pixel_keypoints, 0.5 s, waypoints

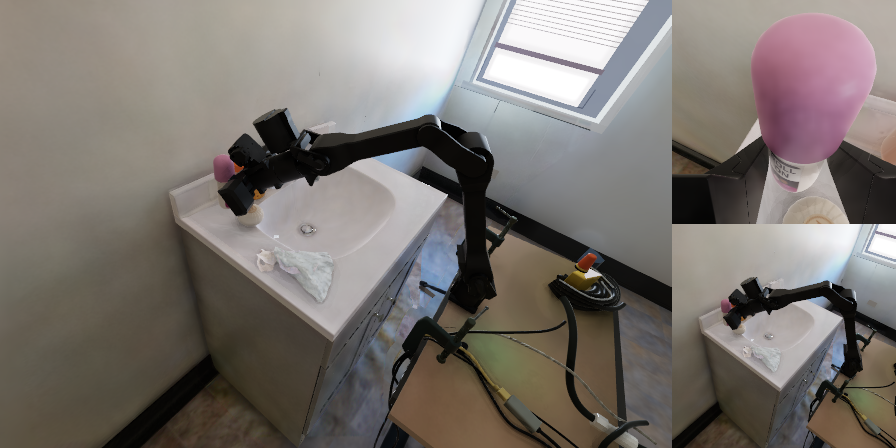R -234 -80 673, -89 19 42, 21 -63 75, 34. Camera 519, 15 -74 -66

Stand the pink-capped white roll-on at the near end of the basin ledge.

R447382428393417435404400431
